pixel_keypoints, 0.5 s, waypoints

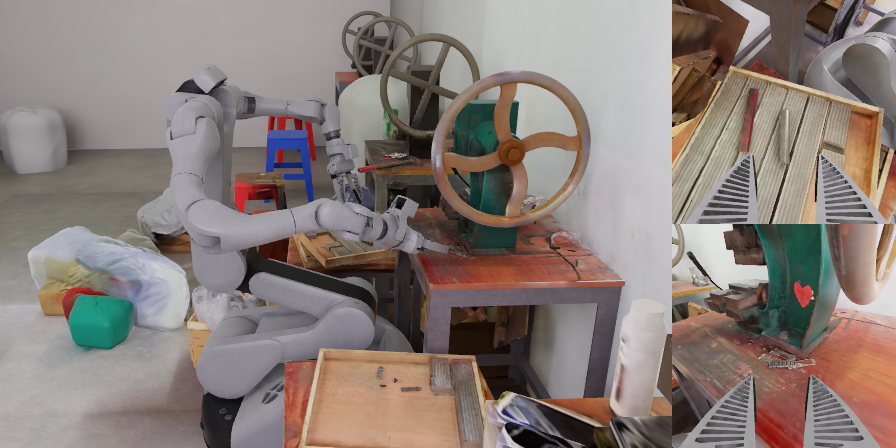R 268 58 1751, 68 19 71, 66 27 -70, 61. L 59 -81 2381, 27 96 0, -77 22 -60, 71. Camera 915, 0 -94 -34

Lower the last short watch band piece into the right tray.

R588515526601519526626534523 L507421500505471499526463501
